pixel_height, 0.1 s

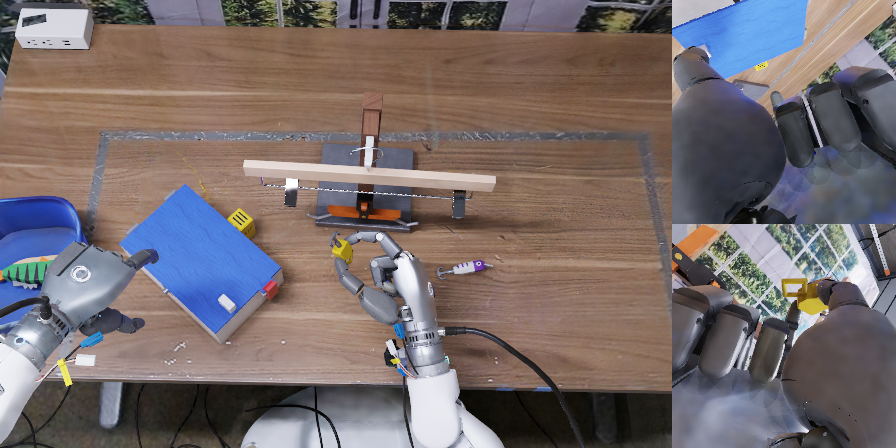R 13 1001 394, -88 13 46, -46 7 -89, 20, tips -69 -147 224, -69 -177 227, -35 -148 128, -15 -150 123, 1 -156 118. L -280 974 324, 4 97 26, 14 -26 96, 78, tips -68 126 221, -68 218 221, -27 155 120, -5 155 118, 13 161 109. Camera 1195, 0 92 40, 100 0 0

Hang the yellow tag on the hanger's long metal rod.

R335244203503503509480t500501500i500501500 L138292221500500500502t500500500i500499500r500500500
